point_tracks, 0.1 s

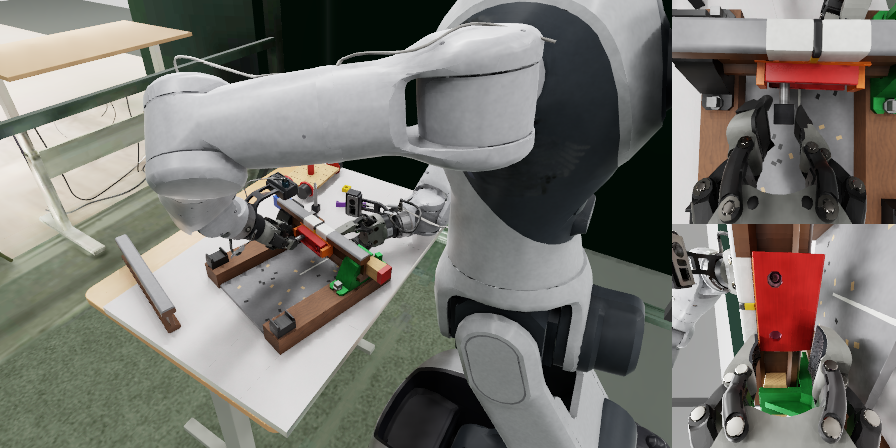R 5 41 976, -90 27 -33, 1 78 63, 53. L -104 38 951, 51 27 81, 69 44 -58, 21. Camera 698, 0 -80 -60
0: (384.1, 227.6, 1.016)
1: (338.2, 229.9, 0.953)
2: (338.3, 253.9, 1.000)
10: (252.5, 226.8, 0.853)
11: (294.6, 245.6, 0.939)
12: (283.2, 237.1, 0.963)

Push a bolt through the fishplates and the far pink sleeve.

0: (383.4, 227.6, 1.015)
1: (337.5, 236.7, 0.965)
2: (337.5, 247.4, 0.985)
10: (254.9, 225.2, 0.856)
11: (293.7, 241.8, 0.948)
12: (288.1, 237.7, 0.960)
